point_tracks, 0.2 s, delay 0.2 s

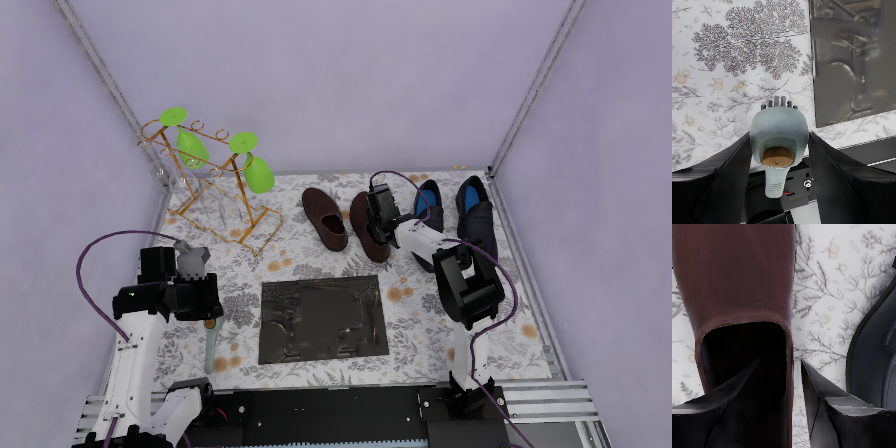R 145 23 1091, 2 -12 99, 98 -21 -5, 31. L -295 204 852, 23 14 96, 97 -7 -22, 43. Camera 973, 0 -56 -83
0: (388.7, 237.9, 0.972)
1: (375.7, 233.3, 1.092)
2: (392.1, 229.7, 1.089)
10: (178.6, 315.7, 0.736)
11: (223.5, 309.9, 0.845)
12: (199.6, 310.4, 0.858)

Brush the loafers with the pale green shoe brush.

0: (391.0, 240.3, 0.976)
1: (382.5, 235.6, 1.096)
2: (389.0, 234.1, 1.095)
10: (178.6, 315.8, 0.736)
11: (215.2, 310.2, 0.849)
12: (207.6, 310.3, 0.854)
